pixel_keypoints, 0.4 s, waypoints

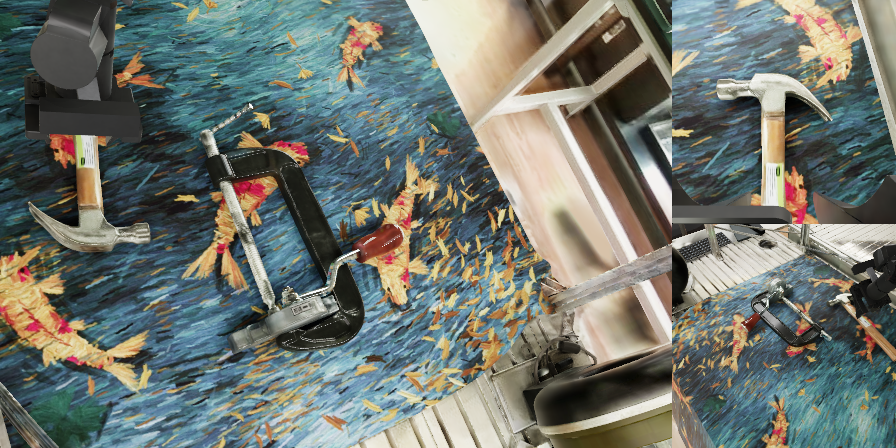R -314 -109 770, -28 75 61, -90 2 -44, 65. Camera 766, 38 -39 -84

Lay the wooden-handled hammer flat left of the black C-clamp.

R255253533286380532217377537
